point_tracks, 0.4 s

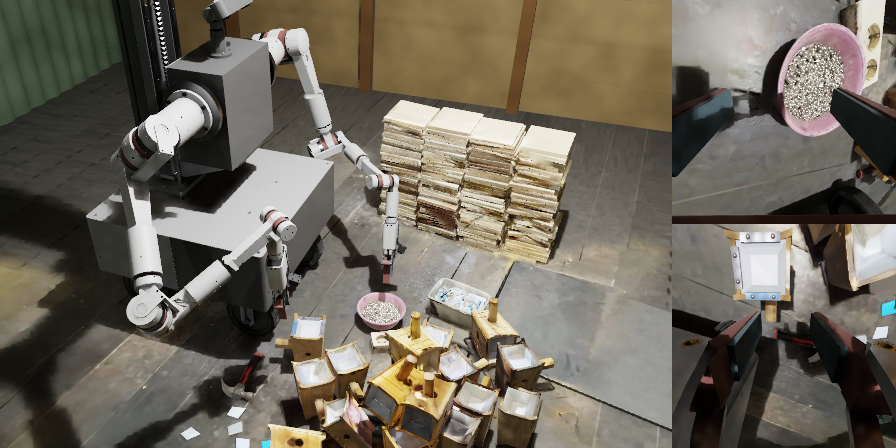R -139 226 1726, 6 77 63, -8 63 -77, 43. L 166 180 2071, -4 98 17, -19 16 -97, 78. Camera 1412, 0 -83 -56
0: (279.1, 275.9, 1.650)
1: (285.9, 299.8, 1.750)
2: (282.6, 317.0, 1.702)
10: (389.7, 243.4, 2.051)
11: (385.9, 283.7, 2.024)
12: (389.3, 276.3, 2.119)

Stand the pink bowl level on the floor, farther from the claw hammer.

0: (280.6, 276.1, 1.649)
1: (287.4, 299.8, 1.750)
2: (284.0, 317.4, 1.700)
10: (388.4, 245.0, 2.052)
11: (384.6, 285.3, 2.024)
12: (387.8, 278.0, 2.120)
